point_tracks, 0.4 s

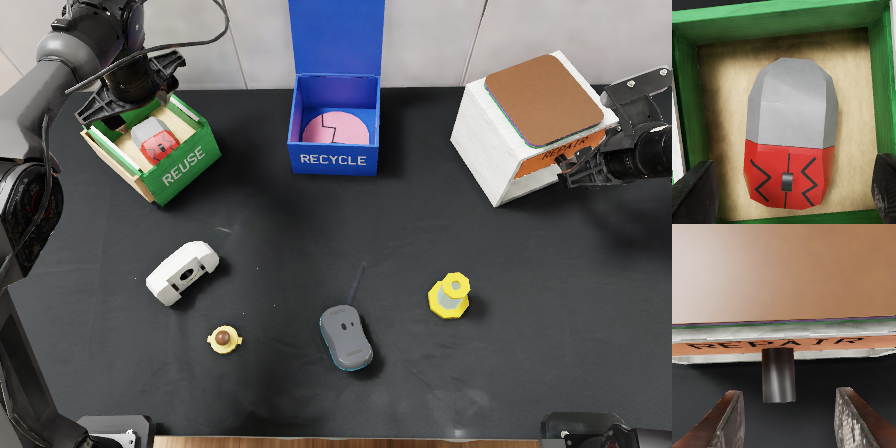R 347 -86 693, -16 -3 99, 92 -35 14, 40. L -295 -171 747, -21 24 95, 71 -63 31, 67. Camera 718, -3 -44 -90
0: (650.3, 153.5, 0.575)
1: (564.7, 170.1, 0.689)
2: (601.0, 155.8, 0.697)
10: (125.4, 68.4, 0.633)
11: (164.5, 95.4, 0.761)
12: (116.7, 127.6, 0.733)

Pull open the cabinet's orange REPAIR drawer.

0: (636.9, 155.1, 0.591)
1: (555.0, 171.3, 0.705)
2: (590.8, 156.8, 0.714)
10: (125.3, 68.4, 0.633)
11: (164.7, 95.2, 0.761)
12: (116.6, 127.6, 0.733)
